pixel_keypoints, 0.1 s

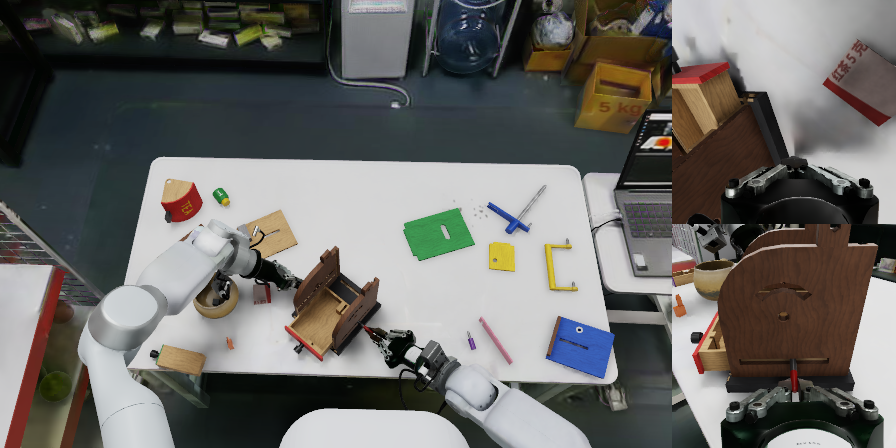R 77 251 1331, -64 -27 72, 65 -68 34, 8. L -67 159 1413, 71 36 60, -45 -42 79, 0. Camera 1338, -2 -46 -89

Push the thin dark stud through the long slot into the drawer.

R570691500530663501535654499 L438574501474593500477599500
